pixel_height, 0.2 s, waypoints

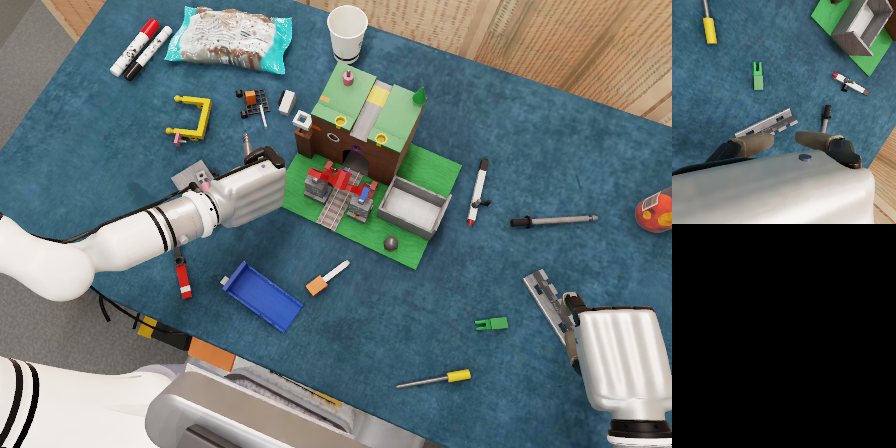R 299 581 47, -5 93 37, -13 -38 92, 20, tips -4 75 124, -2 120 131, -9 86 77, -27 86 72, -46 90 69. L -135 651 294, -23 63 75, 97 18 15, 18, tips -2 75 133, 0 118 140, 10 86 85, 28 87 81, 46 93 78. Camera 767, 0 95 30, 100 0 0

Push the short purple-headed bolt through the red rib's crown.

R568324186500500500506t500501500i500499500 L268190123502524515482t500500500
